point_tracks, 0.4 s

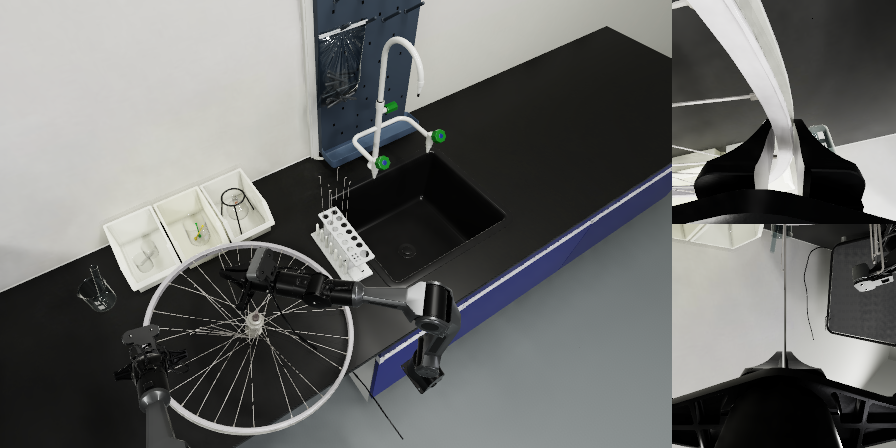R -256 114 1031, -97 -17 15, -23 76 -61, 3. L -476 349 1126, -40 12 91, -88 23 -42, 14. Camera 1235, 0 -62 -79
0: (275.1, 282.6, 1.013)
1: (227.8, 268.8, 1.038)
2: (224.0, 277.0, 1.024)
10: (149.1, 370.0, 1.017)
11: (141.2, 364.0, 1.119)
12: (155.5, 359.1, 1.133)

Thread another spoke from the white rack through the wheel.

0: (273.0, 293.5, 1.053)
1: (227.0, 281.2, 1.077)
2: (223.9, 288.2, 1.064)
10: (149.1, 370.0, 1.017)
11: (142.3, 363.6, 1.120)
12: (154.4, 359.5, 1.132)
